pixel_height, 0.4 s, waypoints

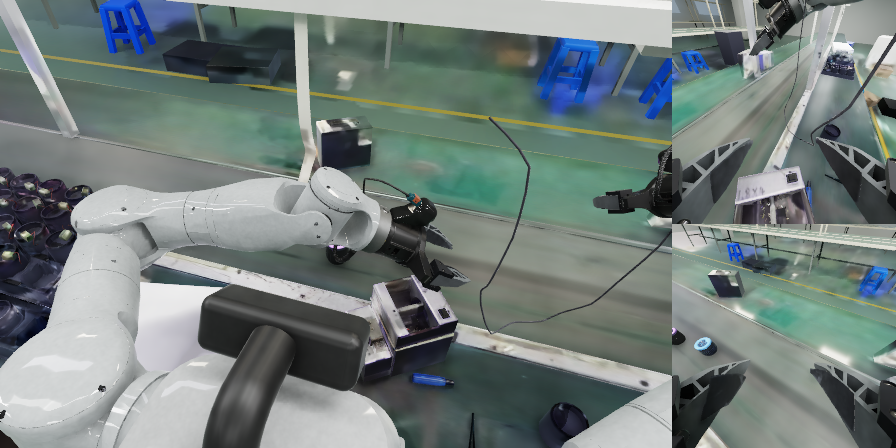R 537 489 593, -17 64 75, 97 0 23, 78. L 199 507 454, 86 51 7, 11 -5 -99, 78. Camera 774, 0 68 73, 100 0 0

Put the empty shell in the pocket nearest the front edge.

R618201284500500500501 L516330180498524509501
